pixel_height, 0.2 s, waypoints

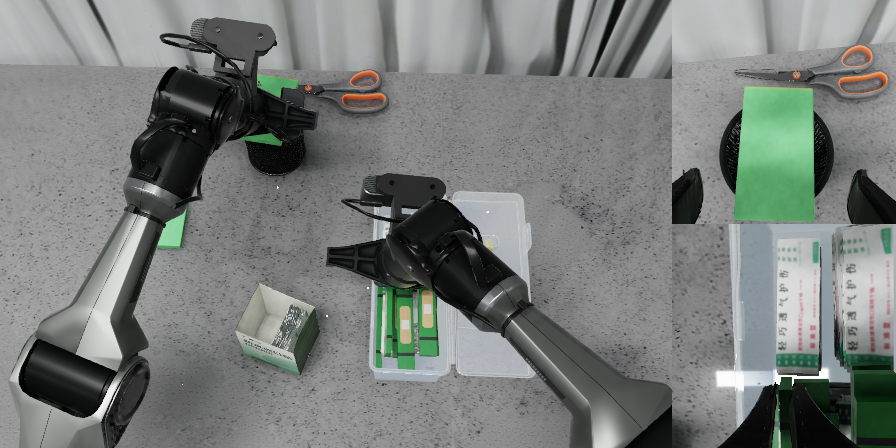R 48 803 342, -11 95 29, 99 13 -4, 6. L -112 695 515, 12 75 65, 98 0 -19, 76. Camera 859, -2 89 45, 100 2 0

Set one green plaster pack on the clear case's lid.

R397261087506501500495 L258102164500500500499
